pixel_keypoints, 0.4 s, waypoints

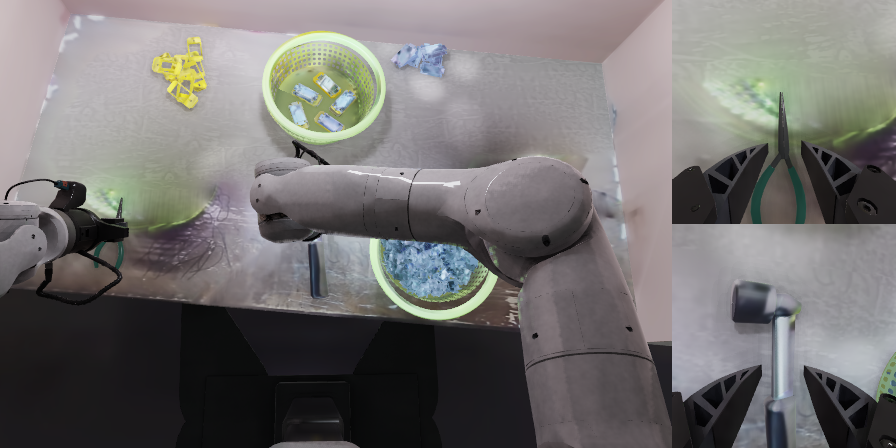R -38 15 876, 12 16 98, 99 -9 -11, 41. L -407 6 863, 7 -6 100, 100 5 -7, 43. Camera 869, 4 -27 -96

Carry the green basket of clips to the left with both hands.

R500483377486500394520499398 L285514415341507425306505428
